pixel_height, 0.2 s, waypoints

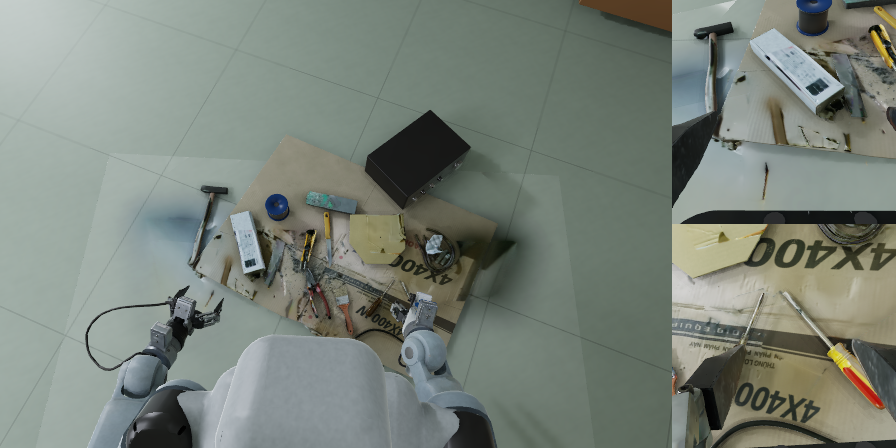R 229 1321 242, 6 86 51, 97 7 -23, 72. L -341 1249 262, 25 58 77, 95 2 -33, 101. Camera 1461, 1 94 35, 100 -1 0

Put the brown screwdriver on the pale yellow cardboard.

R389302105479522506480
